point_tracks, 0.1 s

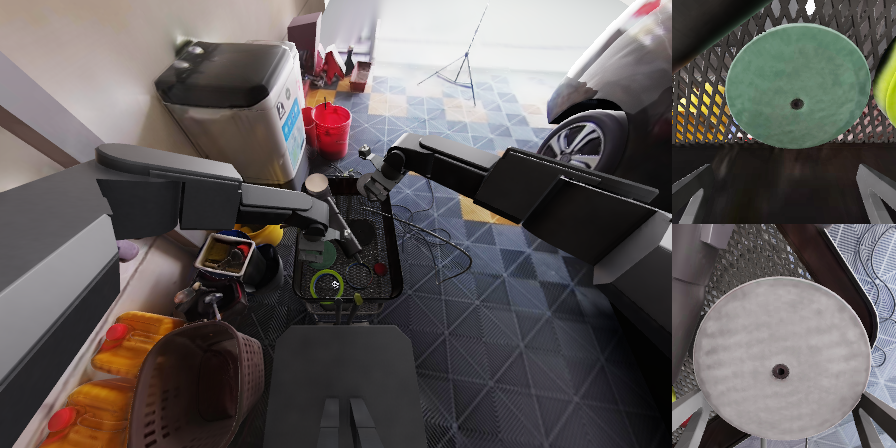R 134 -106 653, -15 38 91, 63 -68 38, 95. L -81 67 654, -20 49 85, 0 87 -50, 99. Base. Camera 656, -1 -50 -87
0: (395.6, 164.4, 0.544)
1: (369.2, 201.3, 0.631)
2: (389.8, 178.1, 0.675)
10: (314.2, 227.2, 0.552)
11: (308.3, 264.5, 0.624)
12: (310.9, 228.8, 0.684)
base: (0.000, 0.000, 0.000)

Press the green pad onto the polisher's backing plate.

0: (395.6, 164.4, 0.544)
1: (370.2, 200.2, 0.633)
2: (389.0, 179.1, 0.673)
10: (312.7, 227.1, 0.559)
11: (306.8, 263.6, 0.632)
12: (308.5, 227.8, 0.690)
